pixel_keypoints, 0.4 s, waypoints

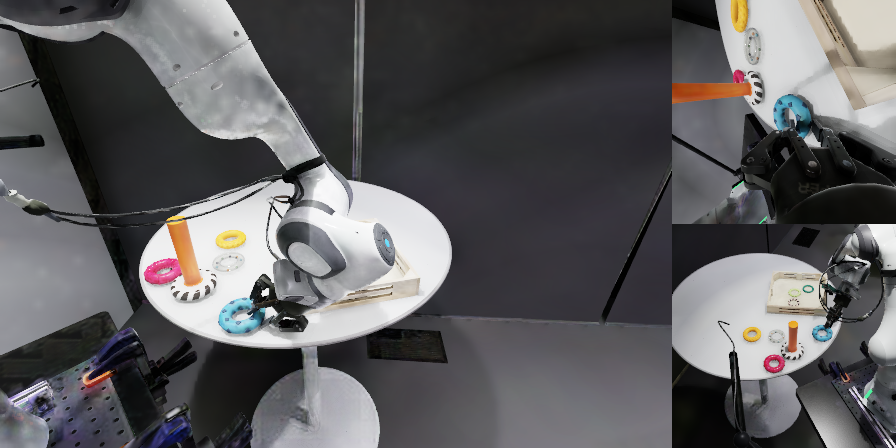R -159 192 695, -68 47 56, 64 76 15, 35. Camera 530, -1 -87 -49

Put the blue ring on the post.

R459609500416627502431652500
